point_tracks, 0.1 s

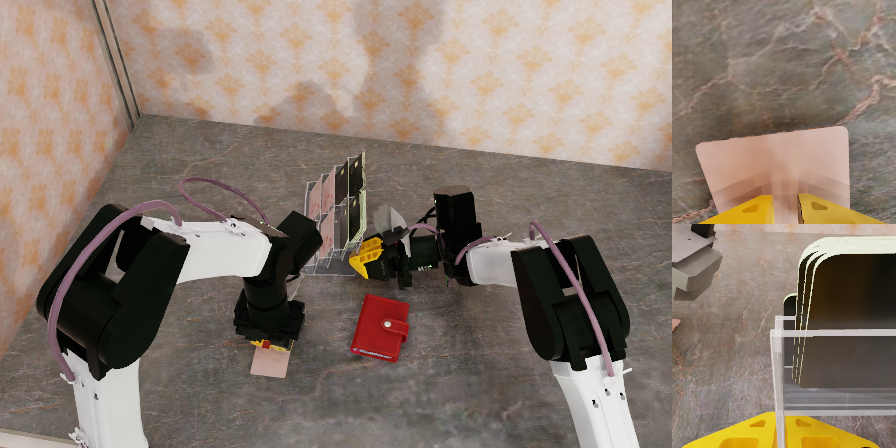R 34 59 1038, -98 12 16, 1 -77 64, 2. L -96 183 972, 0 65 76, 97 17 -15, 10. Camera 868, 0 -65 -76
0: (429.5, 251.9, 1.018)
1: (356.6, 265.3, 1.030)
2: (356.5, 254.5, 1.045)
10: (267.3, 299.2, 0.881)
11: (283.4, 344.2, 0.970)
12: (264.7, 340.3, 0.974)

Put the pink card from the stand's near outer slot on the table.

0: (429.5, 252.0, 1.018)
1: (356.6, 264.8, 1.031)
2: (356.6, 255.1, 1.044)
10: (261.0, 304.7, 0.875)
11: (278.0, 349.9, 0.964)
12: (258.7, 345.8, 0.969)
